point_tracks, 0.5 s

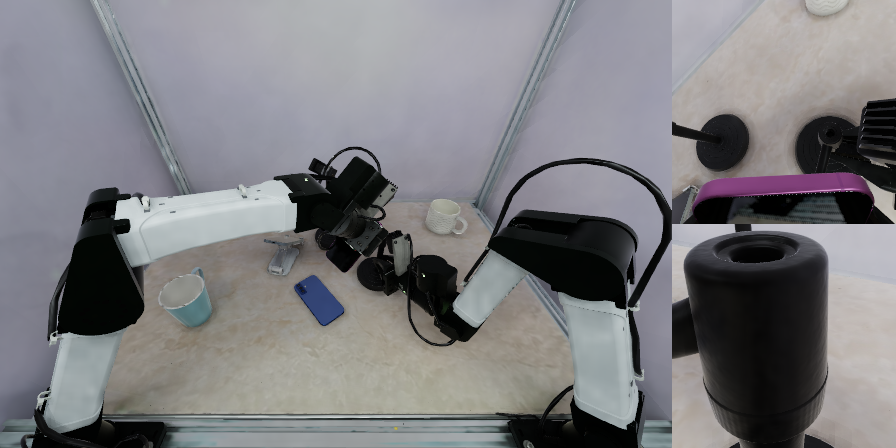R 119 98 676, -51 -38 78, 86 -33 40, 16. L 62 12 578, 35 12 93, 71 62 -34, 71. Camera 575, 0 -77 -64
0: (412.9, 285.5, 0.583)
1: (374.7, 263.0, 0.669)
2: (385.1, 257.8, 0.683)
10: (347.0, 222.5, 0.466)
11: (377.8, 241.7, 0.562)
12: (348.5, 217.0, 0.594)

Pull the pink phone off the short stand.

0: (412.7, 287.2, 0.586)
1: (377.3, 264.5, 0.678)
2: (383.1, 261.6, 0.685)
10: (338.2, 203.3, 0.423)
11: (369.7, 216.0, 0.524)
12: (351.7, 202.4, 0.542)
